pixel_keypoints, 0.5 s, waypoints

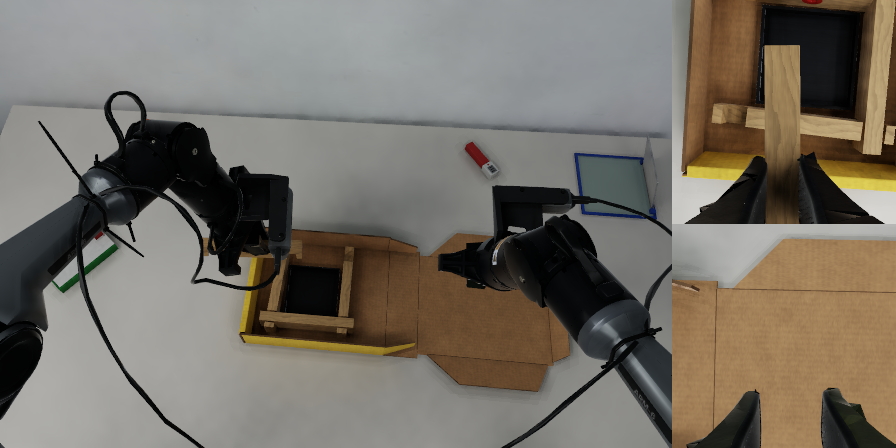R 193 56 731, 0 12 99, 100 4 -1, 25. L -103 25 760, 30 46 84, -1 88 -48, 14. Camera 821, 0 -46 -89

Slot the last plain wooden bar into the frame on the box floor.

R677557500629563500668565500 L386462473432540479434519470
